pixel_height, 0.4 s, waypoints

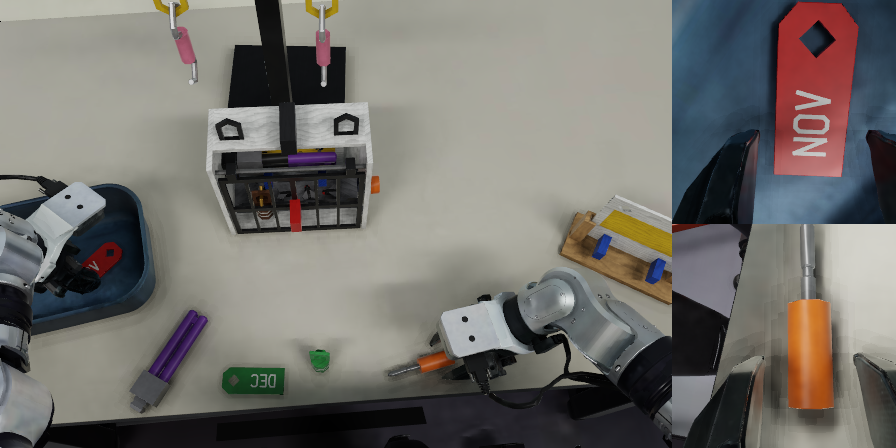R 124 693 145, -58 80 -17, -27 1 96, 35. L -308 688 247, 14 98 15, 77 -1 -64, 42. Camera 709, 0 91 41, 100 0 0

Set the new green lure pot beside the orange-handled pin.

R438342051497492507505 L062255084505497498502
